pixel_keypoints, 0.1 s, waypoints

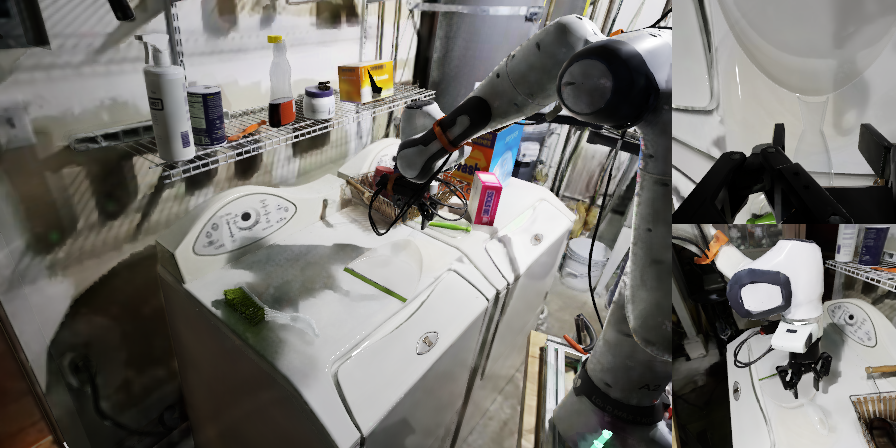R 218 -4 1155, 7 80 60, -77 -34 54, 55. Camera 673, 4 -87 -50

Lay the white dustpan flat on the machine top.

R582456507592516508566500509
